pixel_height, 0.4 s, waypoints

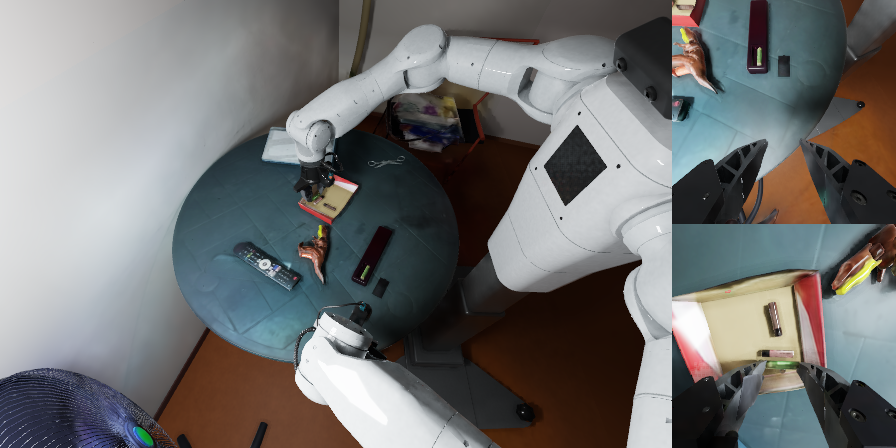R -72 718 612, 0 100 0, -68 0 -73, 44. L 40 669 158, 18 93 33, 87 0 -49, 40. Camera 753, 0 82 57, 100 0 0

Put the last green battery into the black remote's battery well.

R329206098500488500489 L354336085500500500499
